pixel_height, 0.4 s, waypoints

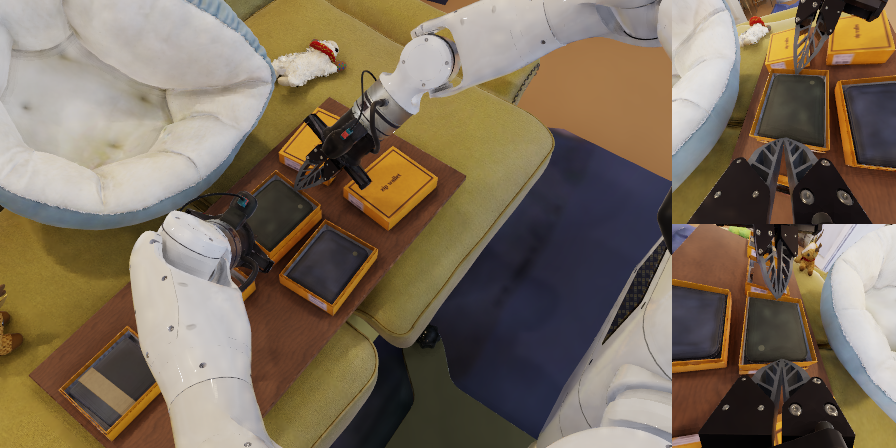R -53 903 678, -69 67 -28, -64 -38 67, 0. L -147 896 571, 13 78 62, 85 24 -48, 0. Camera 974, 0 83 55, 100 0 0

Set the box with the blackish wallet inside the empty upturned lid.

R300185069490500488500 L244236073490499486500
